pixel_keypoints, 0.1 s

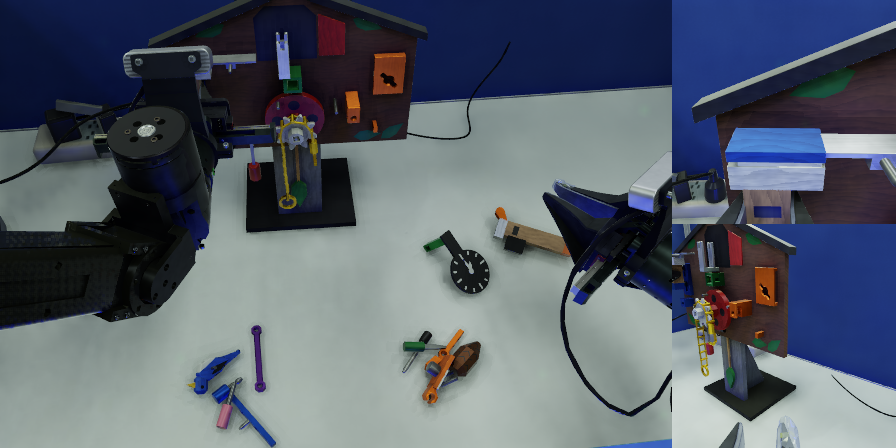R 224 -26 610, -70 -58 42, 71 -52 47, 16. L -152 -137 639, -9 -74 67, 100 -6 6, 20. Camera 618, 0 -68 -73

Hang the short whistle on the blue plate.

R832571500713473502730450498 L346421502366305502346307503
